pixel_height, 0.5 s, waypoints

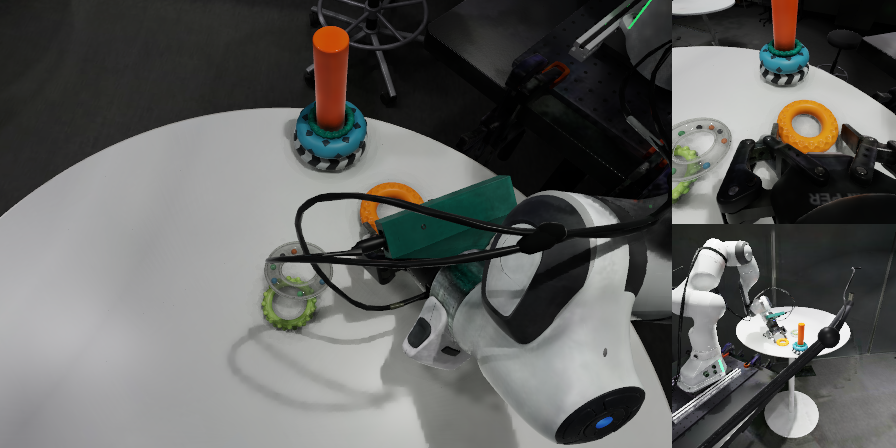R 88 557 286, -30 58 76, 93 0 37, 88. Camera 573, 1 90 44, 100 -1 0

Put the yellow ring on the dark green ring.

R395216013498496500500
